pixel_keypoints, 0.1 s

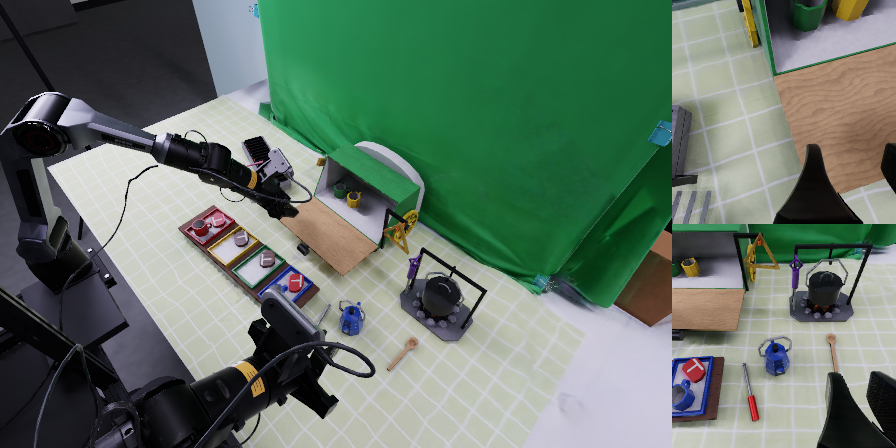R -15 167 493, 59 -6 81, 70 53 -47, 20. L -112 -44 846, 55 32 77, 45 66 -60, 43. Camera 698, 0 -66 -75

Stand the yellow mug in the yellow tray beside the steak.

R426733504480665507502697502 L431440498472481500460454502
